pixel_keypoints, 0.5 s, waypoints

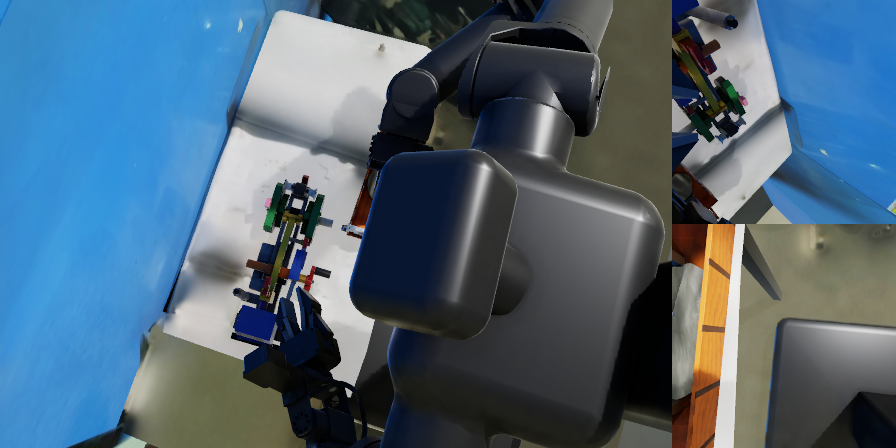R 101 -79 1168, -2 19 98, -22 96 -19, 89. L -63 123 935, -22 -73 65, 78 -53 -33, 27. Camera 1150, 0 -19 -98

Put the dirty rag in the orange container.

R561413502553414498542461504 L475717500471606500449627500
